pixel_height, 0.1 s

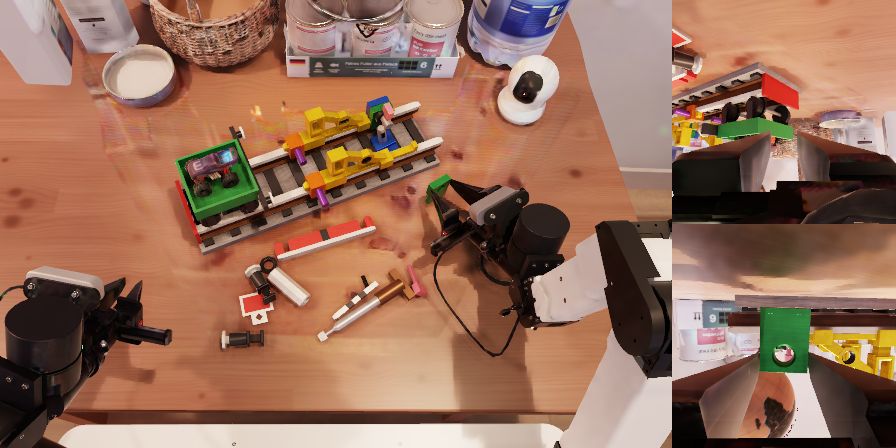R 190 733 422, -52 26 81, -84 2 -54, 36. L -239 654 232, 15 58 80, -98 0 19, 20. Camera 784, 3 90 44, 100 -3 0

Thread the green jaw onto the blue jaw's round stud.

R444193045501499500487 L129288130500500500501
